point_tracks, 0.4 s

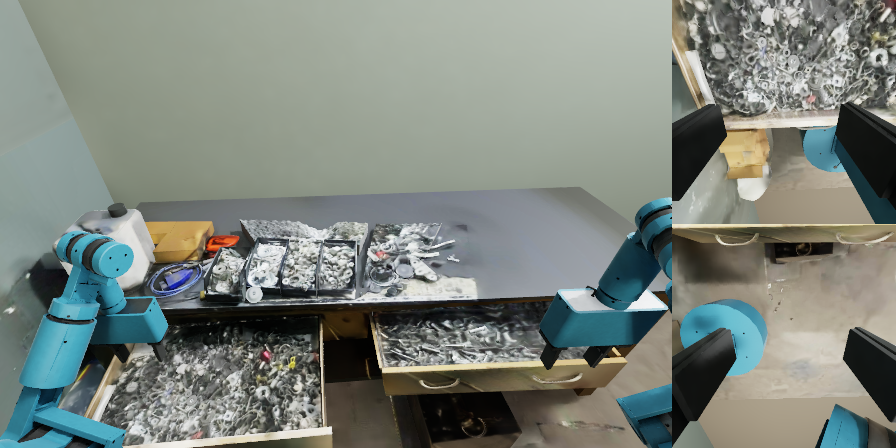R 414 239 567, 1 82 57, 100 -3 3, 72. L -421 284 697, 2 83 56, 100 -3 1, 72. Base. Camera 706, 0 -81 -58
0: (600.9, 314.1, 0.499)
1: (544.1, 359.9, 0.566)
2: (594.8, 357.7, 0.569)
10: (121.0, 318.1, 0.629)
11: (163.9, 353.8, 0.698)
12: (121.4, 355.2, 0.697)
base: (0.000, 0.000, 0.000)

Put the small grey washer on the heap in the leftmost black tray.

0: (600.9, 314.1, 0.499)
1: (544.1, 359.9, 0.566)
2: (594.8, 357.6, 0.569)
10: (121.0, 318.1, 0.630)
11: (163.9, 353.8, 0.698)
12: (121.3, 355.2, 0.696)
base: (0.020, -0.002, -0.033)
